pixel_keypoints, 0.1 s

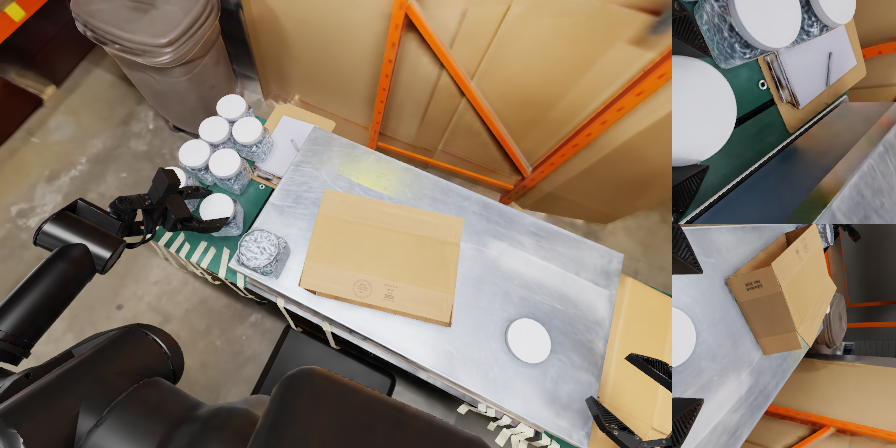R 451 249 542, -54 -54 64, 80 -57 20, 102. L -316 -47 870, 56 -13 82, 58 76 -28, 90. Camera 914, 0 -33 -94

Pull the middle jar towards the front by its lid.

R847818500737753499784681501 L355491482402488496384464479
